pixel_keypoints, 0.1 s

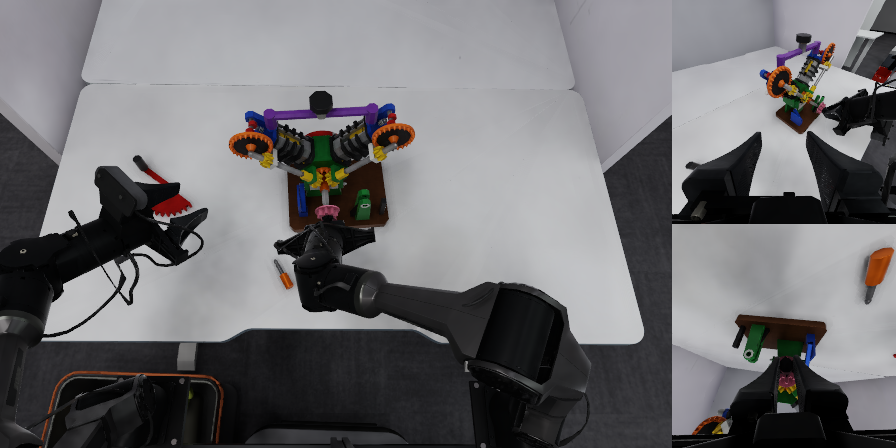R -13 7 797, 5 -31 95, -99 13 9, 17. L -229 -32 673, 58 -40 70, 74 63 -25, 57. Camera 849, 2 -39 -92

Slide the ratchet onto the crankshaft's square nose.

R488542495497504496486506494 L278518500369493499334444501
